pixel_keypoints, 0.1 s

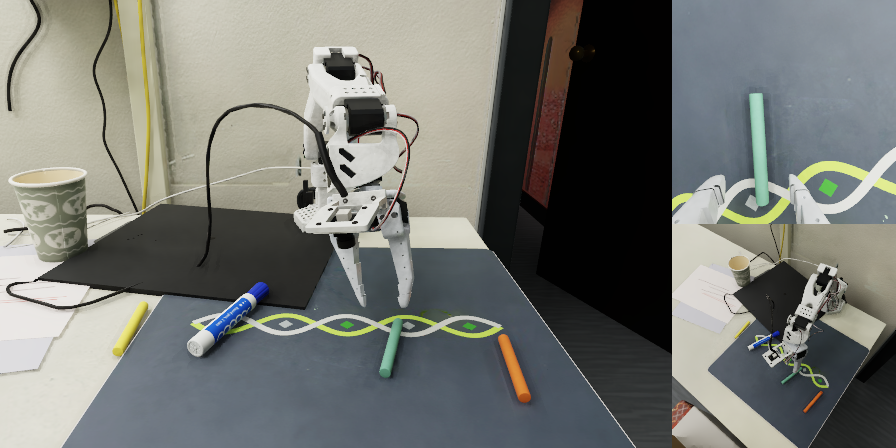R 41 60 434, 7 100 -4, -94 8 32, 27. Camera 264, 1 -94 -35

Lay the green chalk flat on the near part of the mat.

R541405509574605511526607507
